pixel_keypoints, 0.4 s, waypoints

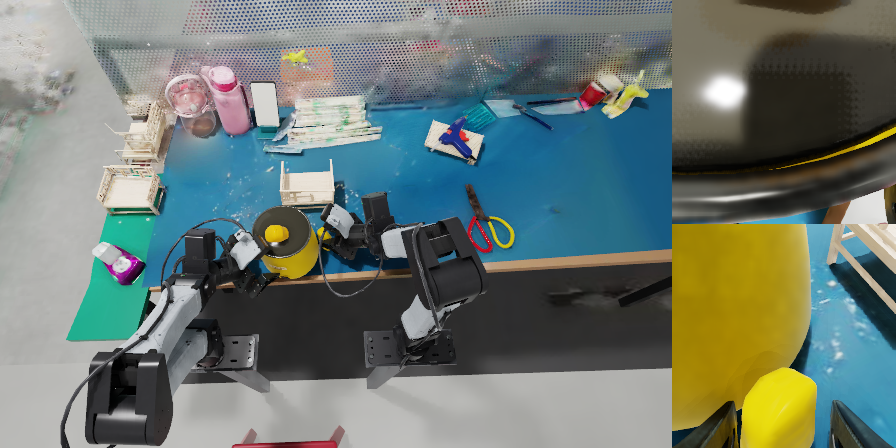R -25 32 1005, -77 3 64, 35 -82 46, 47. L -178 90 946, 61 -13 78, 61 71 -36, 98. Camera 940, 2 -47 -88

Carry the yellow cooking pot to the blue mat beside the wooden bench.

R528520501486539499496504503 L387572501441583501415529502
